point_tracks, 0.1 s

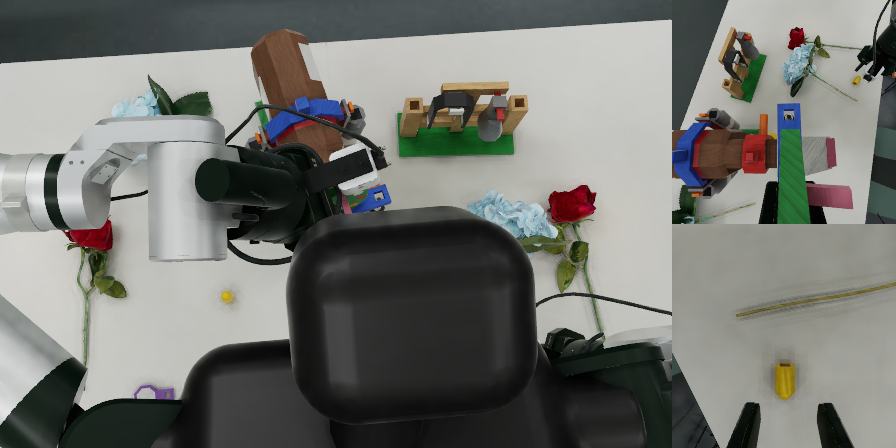R 337 229 1109, -24 12 96, 33 -92 20, 40. L -13 -23 788, 48 3 87, 32 93 -21, 10. Camera 1192, 0 -22 -98
0: (587.0, 370.5, 0.993)
1: (538.0, 382.1, 1.103)
2: (547.9, 346.8, 1.115)
10: (265.2, 197.8, 0.683)
11: (328.8, 216.3, 0.785)
12: (320.7, 192.5, 0.791)

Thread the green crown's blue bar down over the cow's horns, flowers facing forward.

0: (587.6, 372.0, 0.995)
1: (538.7, 383.6, 1.104)
2: (548.6, 348.3, 1.117)
10: (265.1, 197.5, 0.683)
11: (327.4, 212.2, 0.786)
12: (322.0, 196.3, 0.790)
